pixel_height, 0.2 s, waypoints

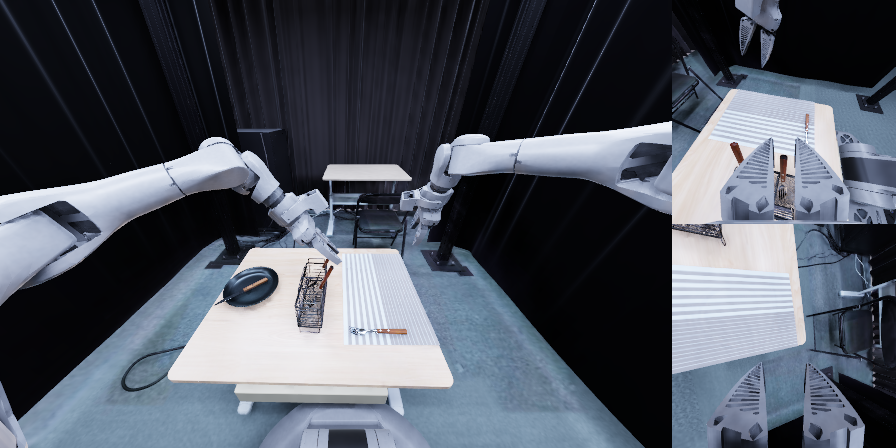R 311 408 628, 2 93 36, 15 -36 92, 73. L -2 377 461, 61 79 5, 16 -6 -99, 38. Base. Camera 626, 0 50 87, 100 0 0

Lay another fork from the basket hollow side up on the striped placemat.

R415234219500500500501 L335256247500500500502 B500500500
